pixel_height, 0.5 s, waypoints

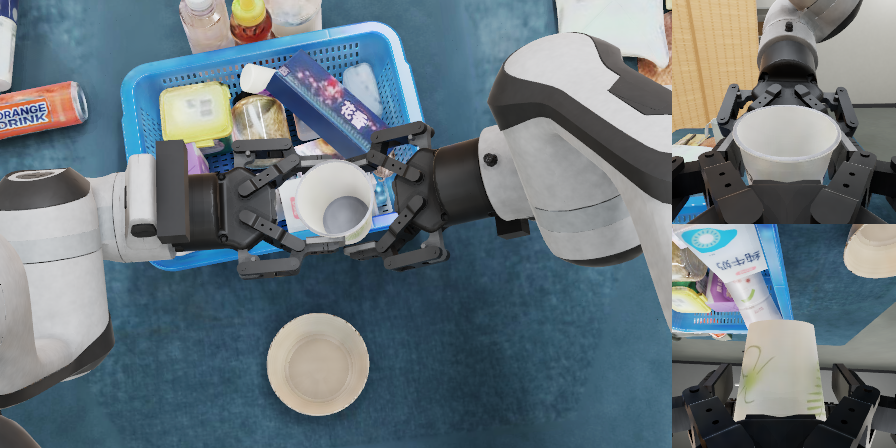R 16 806 263, -85 52 -5, 9 5 -99, 76. L -5 779 261, 100 1 8, 8 1 -100, 69. Camera 1031, 0 96 29, 100 0 0

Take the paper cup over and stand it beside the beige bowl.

R338216205499502496501 L330203252500500500501
